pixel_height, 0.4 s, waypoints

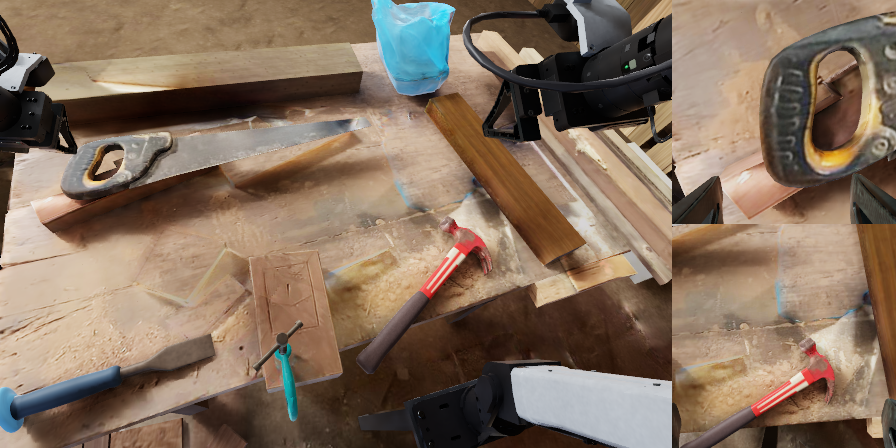R 252 247 299, -12 89 44, 96 0 27, 98. L -376 433 360, 1 96 28, 100 -2 5, 63. Camera 567, 11 85 51, 99 -13 0

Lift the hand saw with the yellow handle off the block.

L059138118499504501499
